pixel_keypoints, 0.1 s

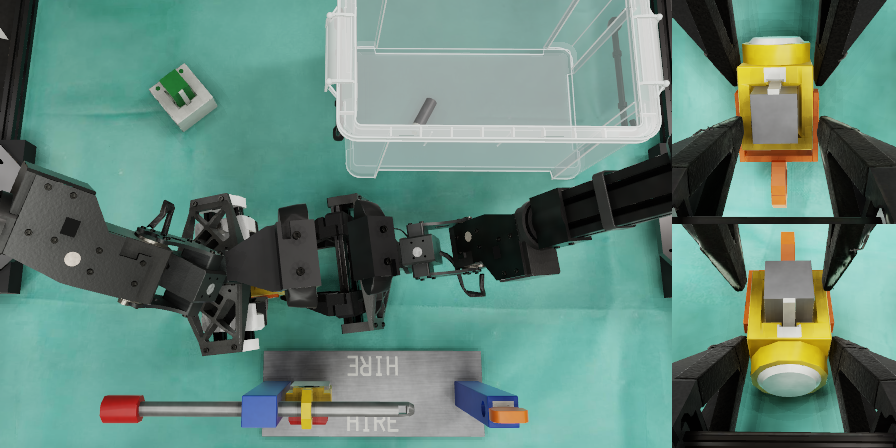R -50 58 658, -93 17 32, -11 -98 19, 42. L -86 59 623, 31 13 94, 12 98 -17, 41. Camera 687, -1 -19 -98

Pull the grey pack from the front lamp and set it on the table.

R555551500460605502456542498 L371566505432619502426532504
